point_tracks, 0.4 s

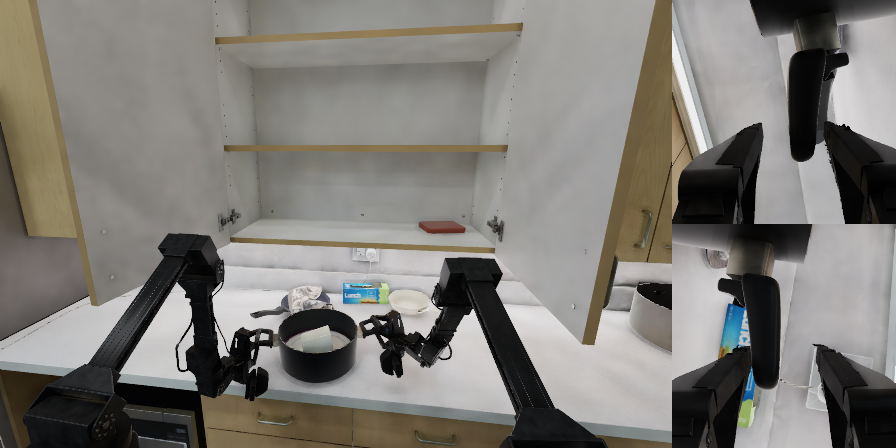R 121 316 985, -61 -12 78, -16 -95 -27, 35. L -231 337 923, 30 -17 94, -15 96 22, 35. Camera 644, 0 -97 -24
0: (403.9, 339.7, 0.891)
1: (375.4, 331.5, 0.992)
2: (373.2, 316.4, 0.977)
10: (233.1, 361.1, 0.810)
11: (257.2, 345.7, 0.929)
12: (258.8, 329.3, 0.917)

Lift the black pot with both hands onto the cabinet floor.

0: (401.3, 341.6, 0.899)
1: (372.6, 328.9, 0.996)
2: (371.8, 323.4, 0.991)
10: (236.2, 358.8, 0.823)
11: (259.7, 338.8, 0.938)
12: (260.3, 332.9, 0.934)
